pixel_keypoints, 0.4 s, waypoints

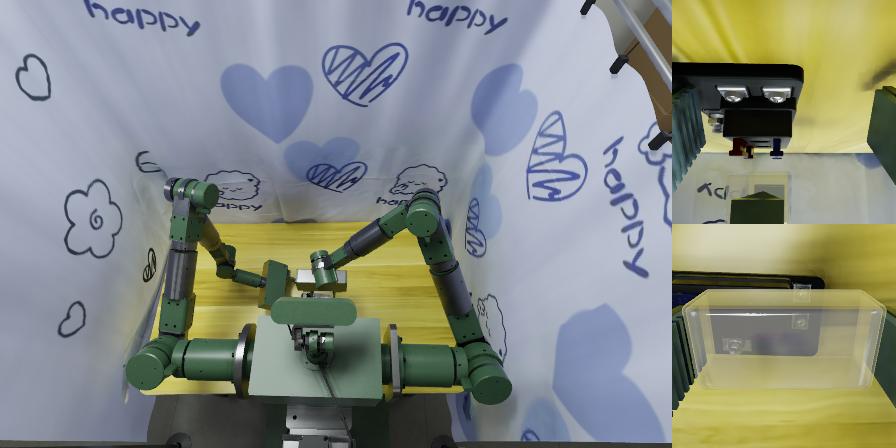R -43 232 1244, 0 50 86, 100 2 -2, 66. L -115 240 1286, 80 32 50, 3 -86 51, 66. Camera 1252, -1 -50 -86

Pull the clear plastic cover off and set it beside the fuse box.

R501584502490604502511605502 L436591500468584502466623498
